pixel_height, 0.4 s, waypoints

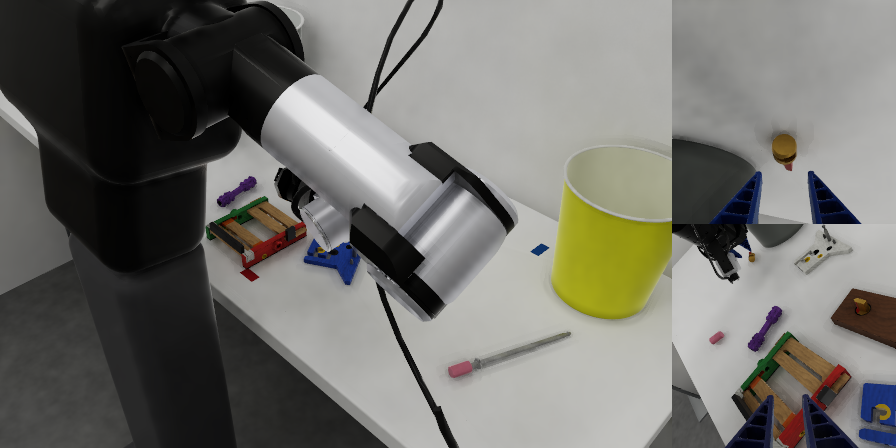R -67 651 917, -29 44 85, 87 50 3, 21. L -287 779 1416, -6 87 49, -99 0 -12, 33. Camera 822, -1 62 78, 100 1 0

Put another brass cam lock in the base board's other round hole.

R299190172500500500501 L221120015500500500501
